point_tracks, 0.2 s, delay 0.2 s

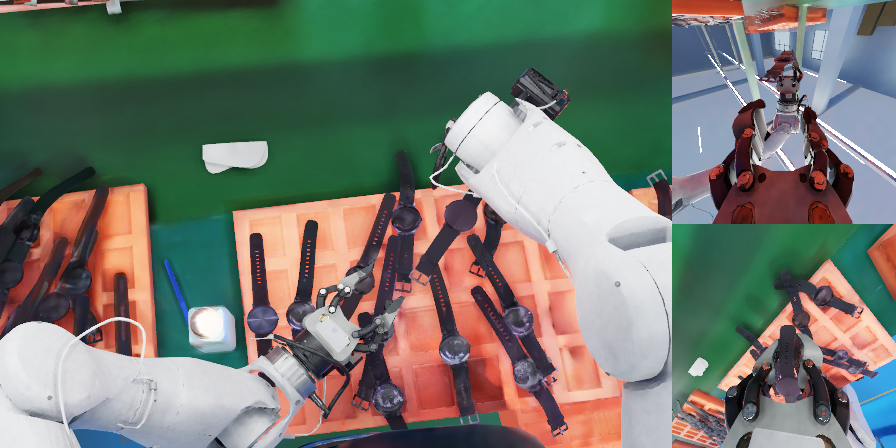R 222 -74 1178, 18 4 98, 75 64 -16, 18. L 62 81 1109, 73 -66 19, -68 -71 17, 45. Camera 1280, 0 -24 -97
0: (496.9, 160.8, 1.060)
1: (485.5, 161.5, 1.181)
2: (506.9, 178.9, 1.175)
10: (315.5, 348.9, 1.086)
11: (366.0, 267.9, 1.114)
12: (400.7, 304.2, 1.103)

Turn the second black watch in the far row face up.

0: (481.0, 156.8, 1.100)
1: (470.7, 158.8, 1.220)
2: (483.6, 164.4, 1.218)
10: (315.9, 348.7, 1.085)
11: (366.7, 267.7, 1.113)
12: (401.5, 304.5, 1.102)
